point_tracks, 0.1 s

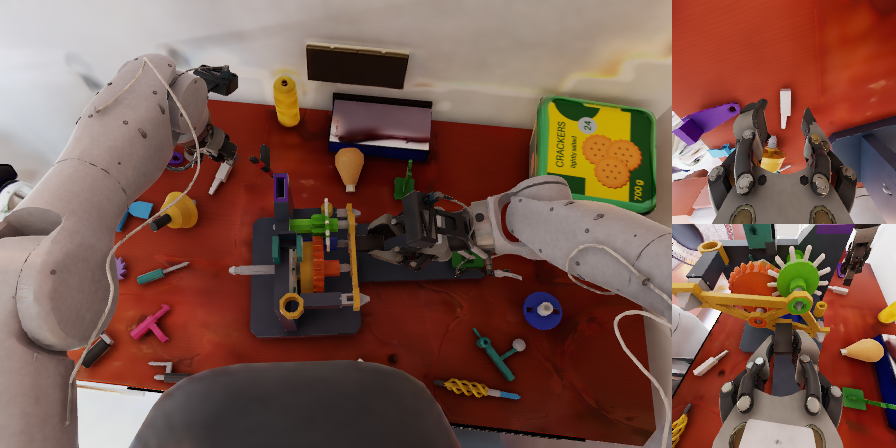R 57 30 765, -94 16 31, -3 -93 37, 25. L -208 -122 904, 8 18 98, 94 30 -13, 44. Camera 852, 0 -37 -93
0: (453.6, 231.5, 0.728)
1: (374.5, 257.9, 0.757)
2: (372.6, 229.6, 0.773)
10: (195.9, 131.2, 0.786)
11: (236.0, 160.6, 0.900)
12: (203.3, 150.5, 0.908)

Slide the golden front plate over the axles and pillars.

0: (447.5, 231.4, 0.727)
1: (368.0, 249.7, 0.761)
2: (367.2, 237.2, 0.768)
10: (195.9, 131.2, 0.786)
11: (235.8, 160.5, 0.900)
12: (203.4, 150.5, 0.908)
